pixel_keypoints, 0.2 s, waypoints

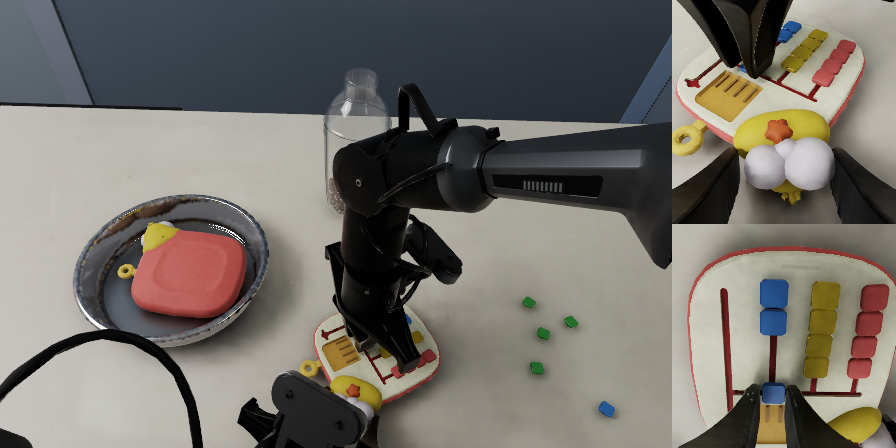R 30 131 528, -6 71 70, 46 64 -62, 13. L 11 200 479, 41 -17 90, 86 39 -32, 53. Camera 509, 4 -68 -73

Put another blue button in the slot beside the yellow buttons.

R547565505529653498538673512 L455882499526796512499772486
